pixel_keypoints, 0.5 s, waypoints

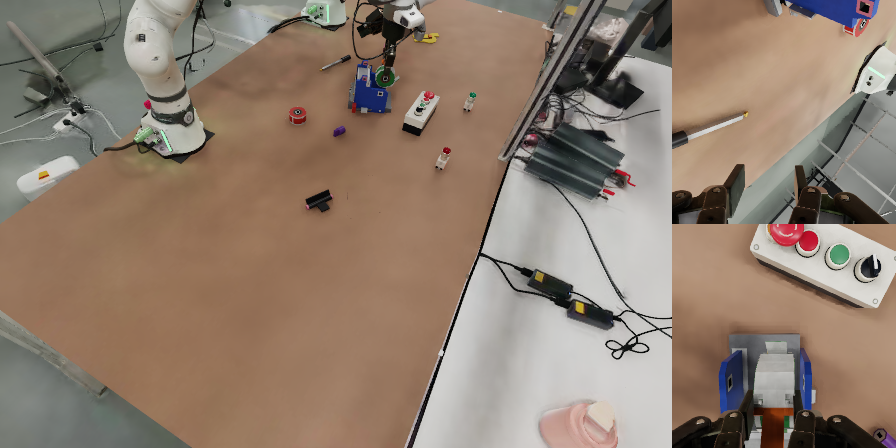R 180 -549 1299, -5 60 80, -5 80 -60, 35. L 99 -746 1430, -88 40 27, -26 8 -96, 44. Camera 863, 6 -60 -80

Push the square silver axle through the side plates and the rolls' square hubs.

R556216498550265490551270506 L553191501525212505527220497
